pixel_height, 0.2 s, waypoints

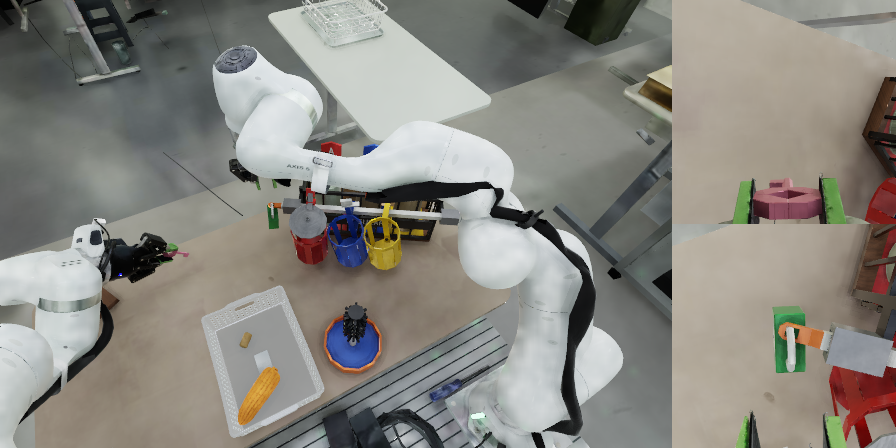R -164 646 601, -3 99 17, 98 0 19, 30. L -418 794 499, 48 65 59, 51 -75 41, 32. Camera 943, 0 80 60, 100 0 0

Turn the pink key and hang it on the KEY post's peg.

R266183298500500500499 L157260150491493513468
